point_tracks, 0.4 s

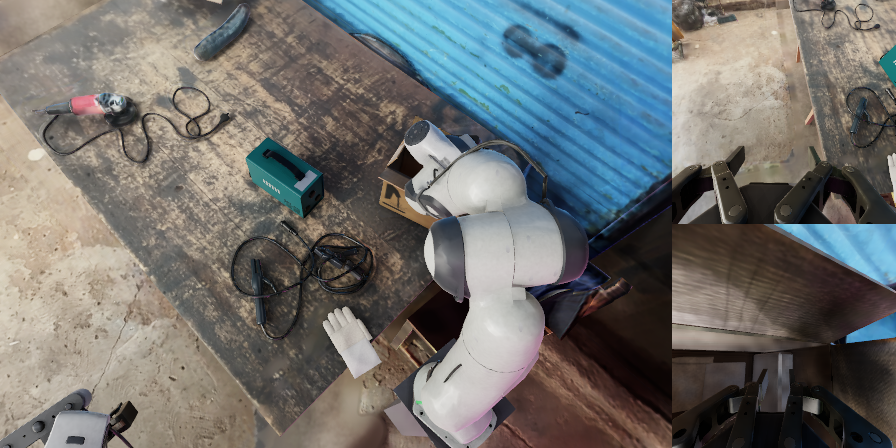R 391 -98 1226, 60 32 73, 73 15 -66, 31. L -416 352 742, -29 5 96, 80 -54 27, 85. Camera 1222, 0 -44 -90
0: (454.2, 173.6, 1.138)
1: (462.3, 189.4, 1.243)
2: (478.9, 191.1, 1.209)
10: (79.7, 456.6, 0.627)
11: (127.3, 404.7, 0.756)
12: (70.7, 444.6, 0.728)

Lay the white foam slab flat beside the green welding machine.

0: (452.7, 179.3, 1.158)
1: (460.6, 194.5, 1.264)
2: (477.0, 196.2, 1.230)
10: (79.5, 456.7, 0.627)
11: (127.1, 404.8, 0.756)
12: (70.5, 444.7, 0.727)
